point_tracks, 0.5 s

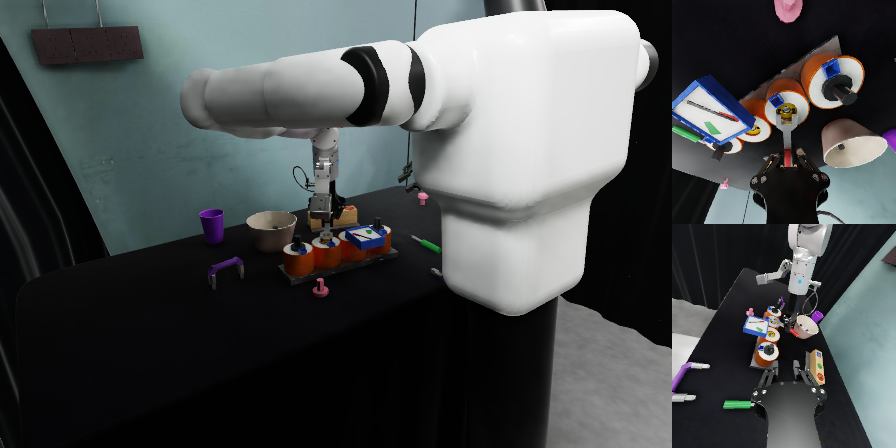R 177 -105 1160, -84 54 -9, -49 -68 55, 29. L -21 -5 1143, 1 76 65, -100 -2 3, 14. Camera 525, -1 -92 -39
0: (445.2, 157.2, 1.170)
1: (412.0, 188.6, 1.146)
2: (400.8, 176.3, 1.173)
10: (326.3, 182.5, 1.065)
11: (320.7, 221.7, 1.144)
12: (334.3, 222.0, 1.143)

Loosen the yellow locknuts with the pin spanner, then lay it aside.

0: (445.3, 157.2, 1.170)
1: (412.1, 188.7, 1.146)
2: (400.7, 176.1, 1.173)
10: (326.3, 186.3, 1.068)
11: (323.2, 225.2, 1.147)
12: (331.3, 225.3, 1.147)
